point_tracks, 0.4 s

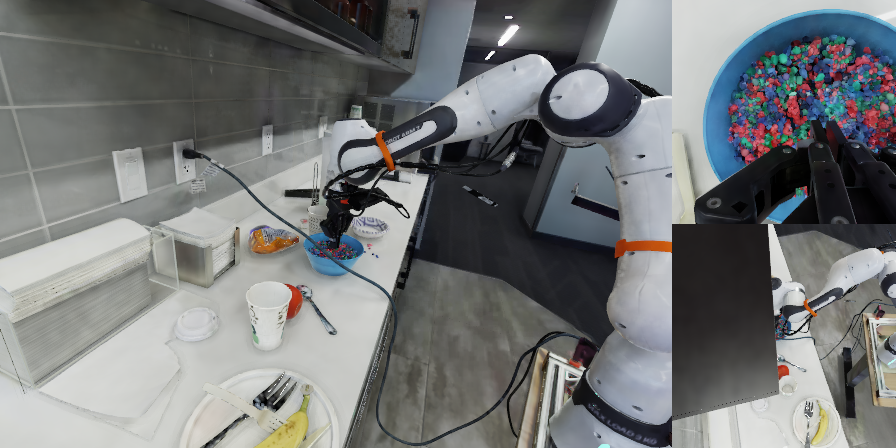R -3 57 933, -10 91 40, -61 26 -75, 8. Camera 500, 11 -91 -40
0: (339.5, 204.8, 0.885)
1: (337.9, 242.4, 0.943)
2: (332.0, 245.4, 0.922)

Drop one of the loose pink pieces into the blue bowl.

0: (339.6, 204.8, 0.885)
1: (340.2, 241.3, 0.951)
2: (329.7, 246.6, 0.914)
